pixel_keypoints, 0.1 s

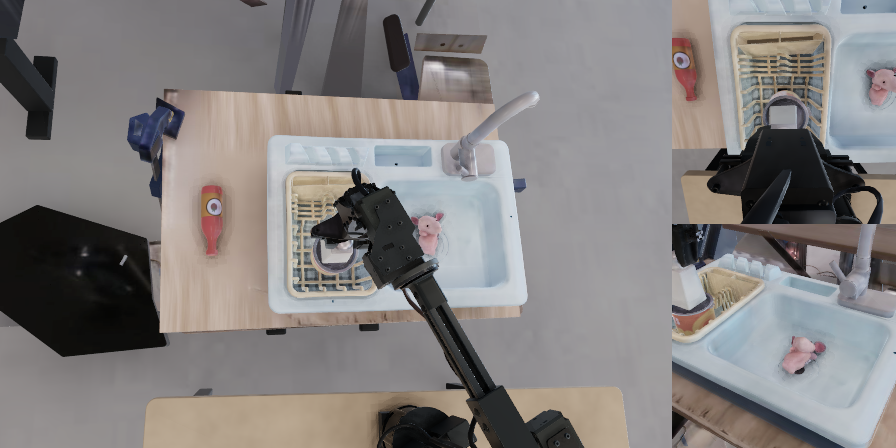R 11 20 642, -17 22 96, 98 1 18, 25. Camera 759, 18 -23 -96

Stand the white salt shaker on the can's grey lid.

R529494514493524513523525511
